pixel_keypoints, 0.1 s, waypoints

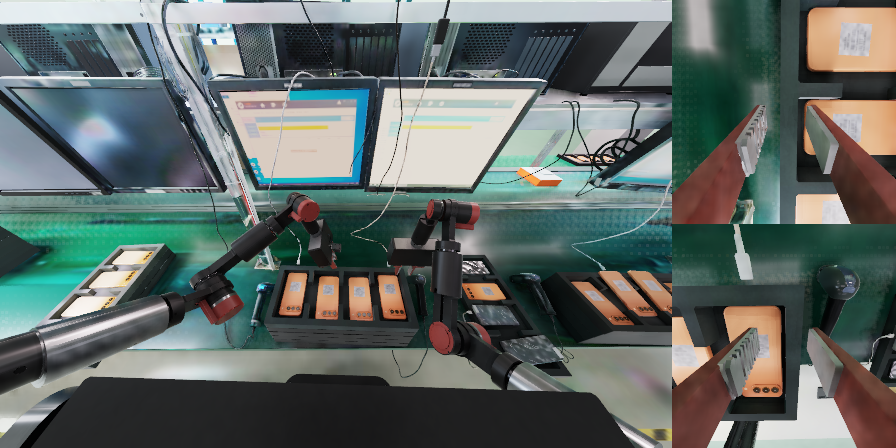R 239 167 666, 1 69 72, 100 3 -4, 39. L -9 141 706, 35 70 62, -2 67 -74, 32. Base. Head 0 41. Camera 789, -1 -73 -68

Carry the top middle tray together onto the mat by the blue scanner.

R579542499561571497575571497 L485526499498563505498550494 B500500500 E500499
